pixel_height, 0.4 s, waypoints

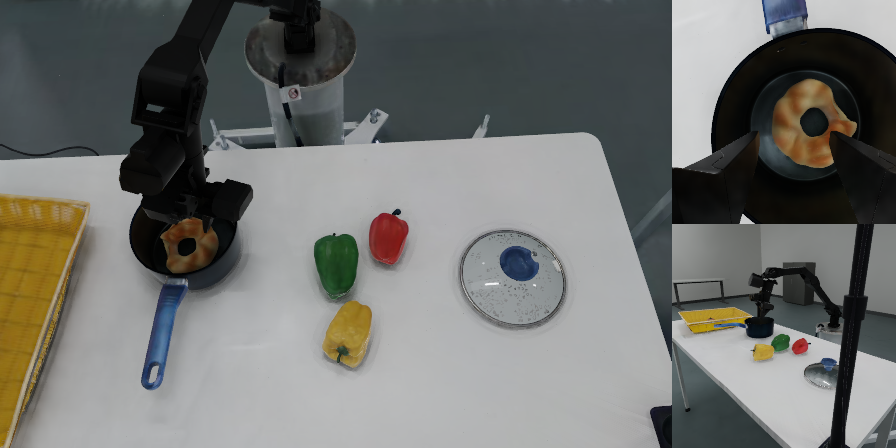R -232 782 422, -10 95 -28, -95 -1 30, 46. Camera 896, -1 88 47, 100 1 0

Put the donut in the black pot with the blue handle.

R190209140497500501499
